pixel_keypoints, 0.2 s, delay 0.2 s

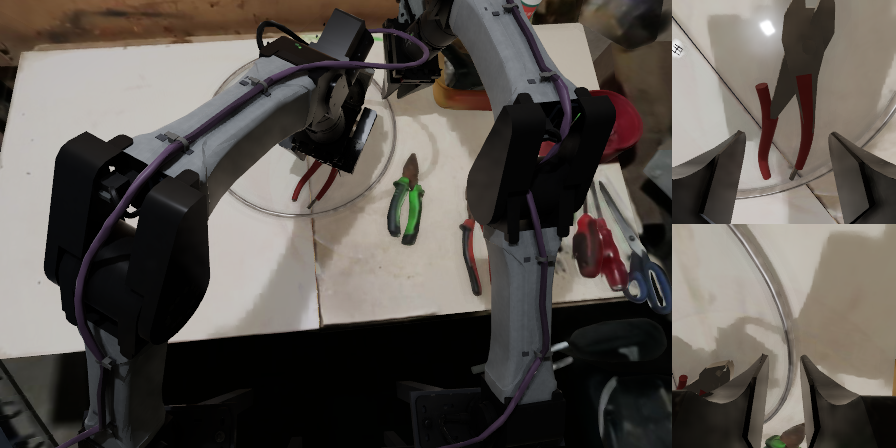R 100 -237 688, -31 3 95, 95 -8 31, 26. L -20 -106 645, 11 6 99, 91 40 -12, 69. Camera 611, 2 -33 -94

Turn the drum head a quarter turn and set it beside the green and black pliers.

R589273535541315528566315530 L477382523511423519467395518
